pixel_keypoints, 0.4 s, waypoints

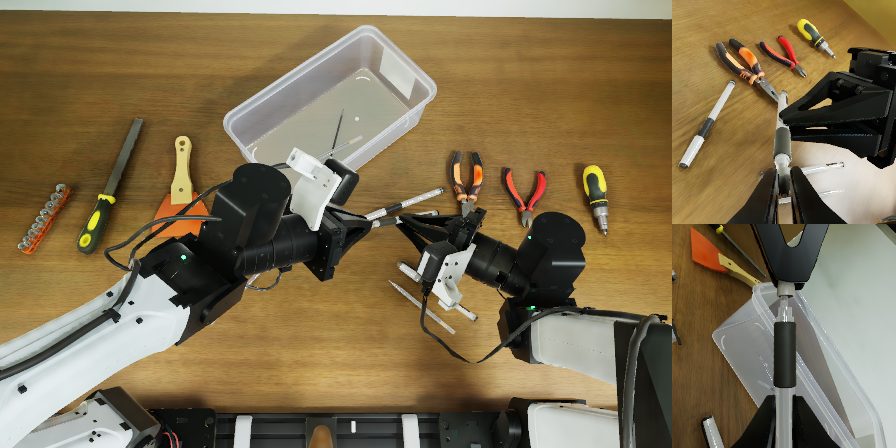R 97 -1 654, -85 -42 31, 22 -84 -50, 10. L 32 2 614, 80 -16 58, 57 49 -66, 7. Camera 747, 1 -36 -93

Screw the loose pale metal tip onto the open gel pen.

R654557500569509495572490503 L447526504532508509523496502
